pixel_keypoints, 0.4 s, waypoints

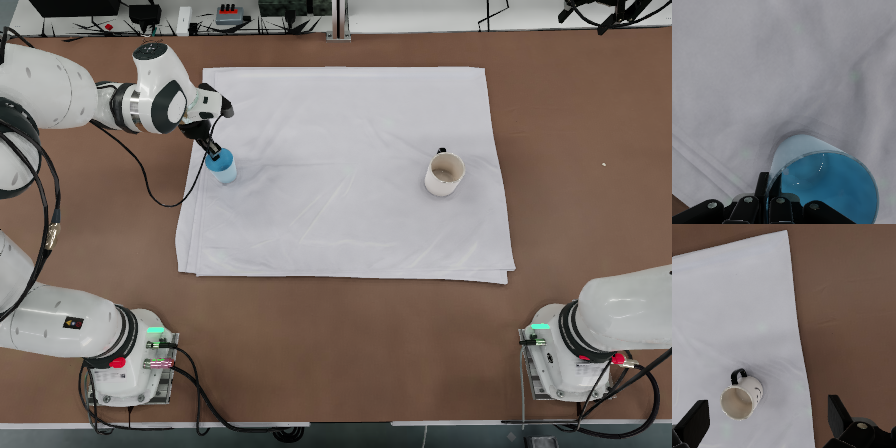R 502 -407 828, -21 36 91, 97 20 15, 89. L -341 -191 1118, 10 45 89, 69 61 -38, 6. Camera 1029, -1 -37 -93

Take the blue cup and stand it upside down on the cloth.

R761175529686224502723258529 L359350483378396486375392483
